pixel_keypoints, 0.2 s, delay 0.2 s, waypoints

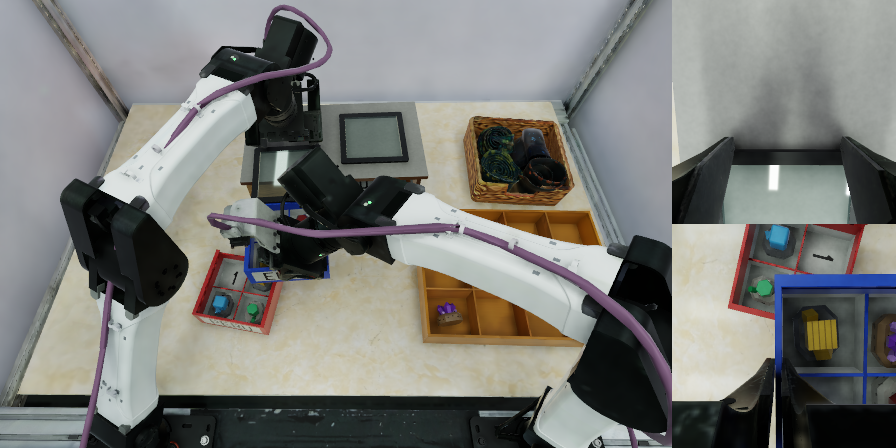R -86 75 603, -70 39 59, -6 -86 50, 4. L -92 -162 714, -3 -12 99, 100 -6 3, 80. Camera 709, -2 -50 -87

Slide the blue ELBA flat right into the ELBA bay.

R497524510444572512444556507 L443362506477374505425377505
